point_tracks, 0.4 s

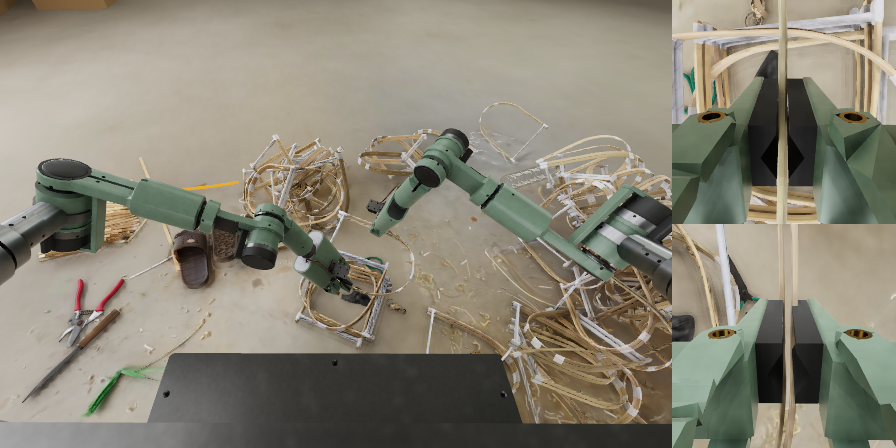R 110 7 880, -17 29 94, 48 -81 34, 4. L 25 156 819, 43 52 74, -39 85 -37, 4. Base. Camera 899, 0 -66 -75
0: (390.4, 212.2, 0.767)
1: (374.1, 230.0, 0.876)
2: (377.9, 222.9, 0.884)
10: (324.2, 265.3, 0.730)
11: (343.8, 289.4, 0.815)
12: (347.3, 280.9, 0.824)
base: (0.000, 0.000, 0.000)

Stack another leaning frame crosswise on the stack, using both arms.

0: (377.6, 222.4, 0.804)
1: (360.4, 243.6, 0.902)
2: (363.7, 238.5, 0.912)
10: (310.4, 266.0, 0.737)
11: (327.2, 296.9, 0.810)
12: (330.6, 290.3, 0.821)
base: (0.000, 0.000, -0.001)
